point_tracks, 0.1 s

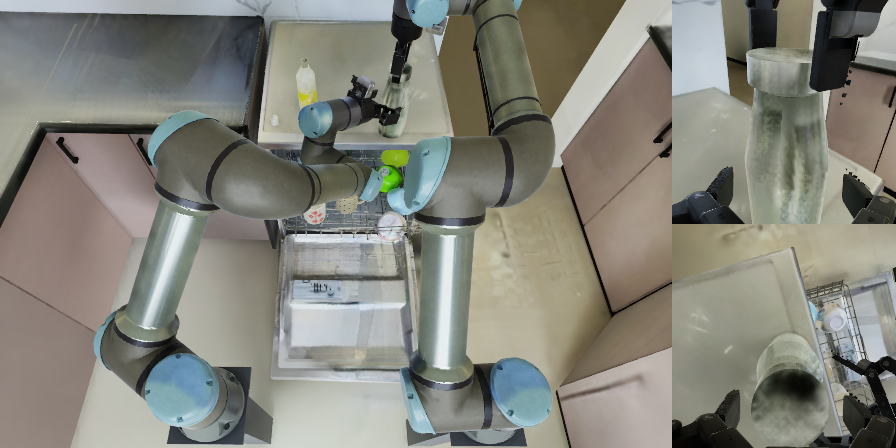R 167 -404 1088, -1 50 87, -28 83 -48, 84. L 145 -339 1146, 65 -34 68, 70 62 -36, 87. Camera 305, 2 -51 -86
0: (406.3, 30.2, 0.984)
1: (403.0, 58.8, 1.113)
2: (394.8, 84.4, 1.063)
10: (361.8, 108.9, 1.065)
11: (402.5, 112.3, 1.127)
12: (373.8, 92.6, 1.165)

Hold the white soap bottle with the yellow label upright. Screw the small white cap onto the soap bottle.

0: (406.2, 30.3, 0.984)
1: (402.9, 58.8, 1.113)
2: (394.6, 84.6, 1.063)
10: (345.4, 108.0, 1.036)
11: (387.6, 111.8, 1.100)
12: (357.3, 96.8, 1.146)
